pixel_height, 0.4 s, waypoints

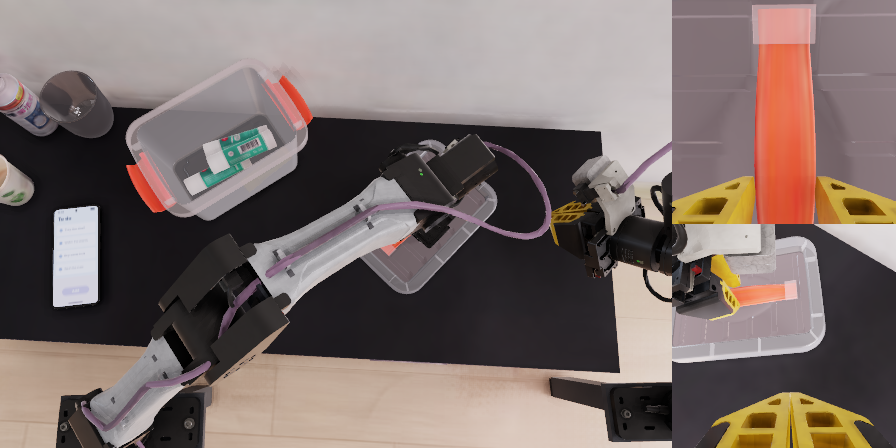R 297 634 159, -55 72 43, 72 16 67, 0. L 133 744 198, 18 97 18, 71 0 -71, 30. Camera 771, 0 97 23, 100 0 0

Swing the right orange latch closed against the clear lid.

R553217143503496503500 L421207064500500500470
